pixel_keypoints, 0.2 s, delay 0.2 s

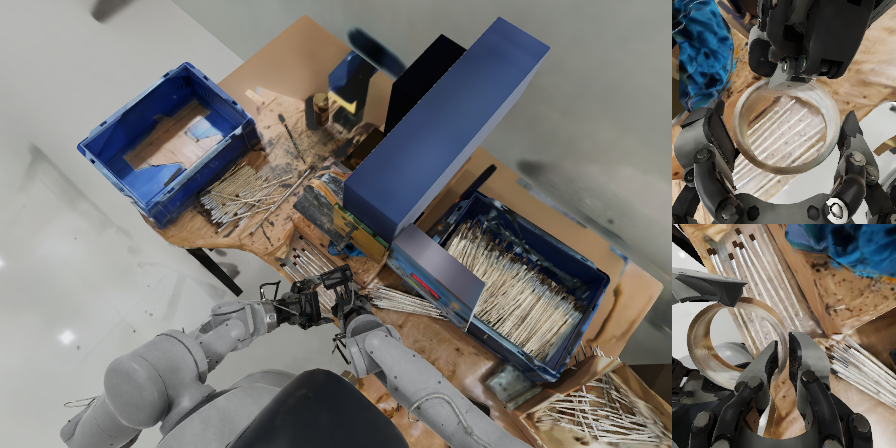R 20 170 1114, -24 -32 91, 93 -34 12, 9. L -19 184 1118, 87 -17 46, 18 98 4, 96. Camera 1205, 0 -34 -94

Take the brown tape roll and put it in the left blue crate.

R522642498497609496518597499 L448630500494634500489590501
